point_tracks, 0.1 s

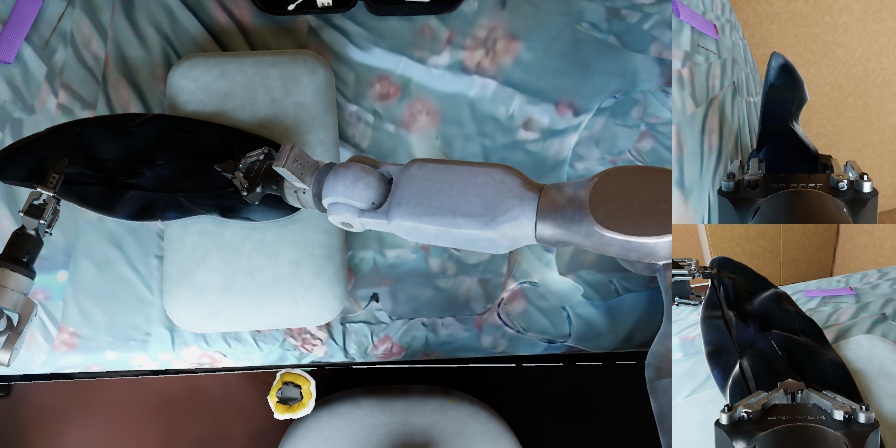R -201 -97 946, -78 -18 60, 40 -89 24, 0. L -458 -92 932, 26 -89 38, 36 -27 -89, 51. Camera 1092, 0 -27 -96
0: (268.0, 176.7, 0.874)
1: (215.8, 172.3, 0.943)
2: (221.0, 162.3, 0.948)
10: (31.3, 233.0, 0.887)
11: (62.8, 161.4, 0.901)
12: (66.2, 176.7, 0.964)

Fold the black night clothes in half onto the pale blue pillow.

0: (267.9, 176.8, 0.874)
1: (215.7, 172.4, 0.943)
2: (220.9, 162.4, 0.948)
10: (32.5, 232.3, 0.881)
11: (65.9, 164.9, 0.912)
12: (66.9, 172.0, 0.942)
